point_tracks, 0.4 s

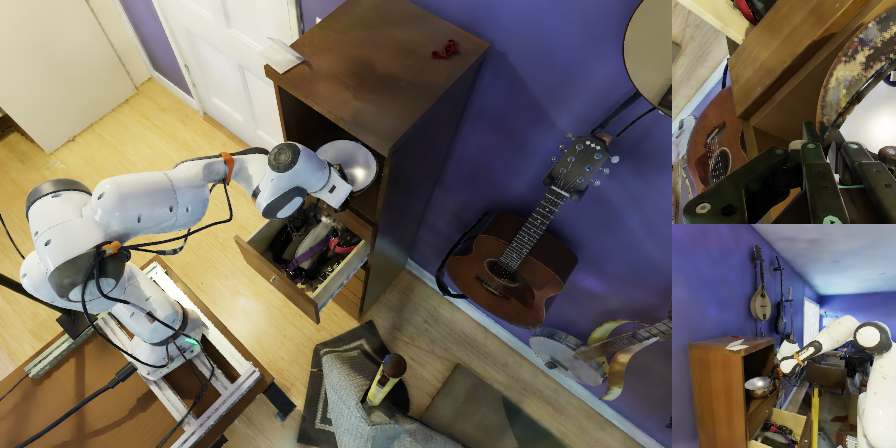R 37 -80 1179, 43 16 89, -8 -97 21, 10. Camera 1327, 0 -45 -89
0: (330.2, 184.2, 1.072)
1: (350.1, 199.9, 1.176)
2: (349.1, 189.5, 1.182)

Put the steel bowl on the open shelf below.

0: (335.3, 183.9, 1.092)
1: (355.6, 196.1, 1.196)
2: (354.9, 189.0, 1.200)
